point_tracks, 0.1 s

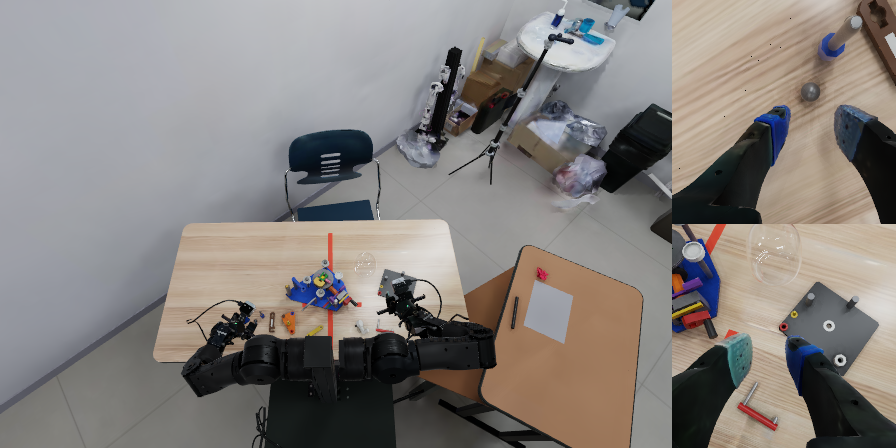R 190 235 1206, -25 -28 93, 94 -29 17, 20. L -320 376 1336, 26 9 96, 86 43 -27, 29. Camera 1359, -1 -53 -85
0: (406.8, 310.2, 1.095)
1: (386.1, 294.4, 1.203)
2: (396.8, 290.6, 1.210)
10: (234.9, 329.1, 1.221)
11: (257.1, 326.1, 1.329)
12: (246.7, 319.5, 1.343)

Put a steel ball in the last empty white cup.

0: (406.8, 310.2, 1.095)
1: (386.0, 294.4, 1.203)
2: (397.0, 290.6, 1.210)
10: (236.6, 328.2, 1.229)
11: (258.6, 325.2, 1.338)
12: (248.3, 318.7, 1.351)
